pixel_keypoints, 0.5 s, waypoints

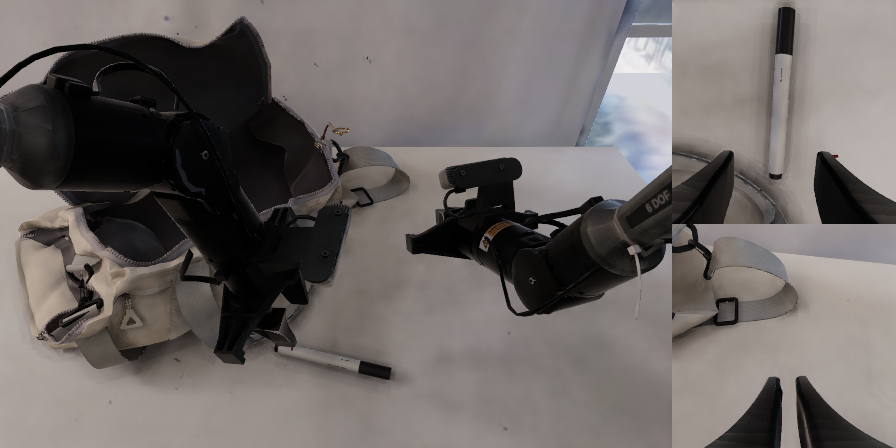R 149 -10 617, -22 -25 94, 97 -18 18, 8. L -48 95 477, 31 66 68, -23 75 -62, 44. Camera 471, -1 -76 -65

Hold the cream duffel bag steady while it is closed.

R660527500603492501618487499 L458593641478730609494666601
